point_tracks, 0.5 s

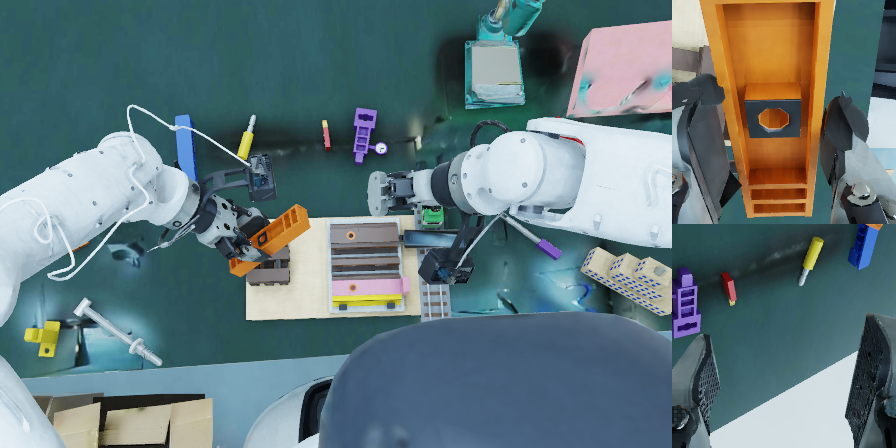R 75 -36 818, -56 10 82, -83 -2 -56, 60. L -121 32 922, 63 38 68, 20 77 -61, 39. Camera 1050, 0 -26 -97
0: (451.4, 185.0, 0.720)
1: (411.2, 199.3, 0.841)
2: (366.8, 196.6, 0.796)
10: (200.1, 214.6, 0.841)
11: (262.0, 259.1, 0.904)
12: (257.4, 229.8, 0.940)

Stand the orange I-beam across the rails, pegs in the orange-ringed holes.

0: (451.4, 184.9, 0.720)
1: (411.1, 199.2, 0.841)
2: (366.9, 196.6, 0.796)
10: (233.9, 222.9, 0.826)
11: (302.6, 246.7, 0.892)
12: (297.9, 239.1, 0.907)
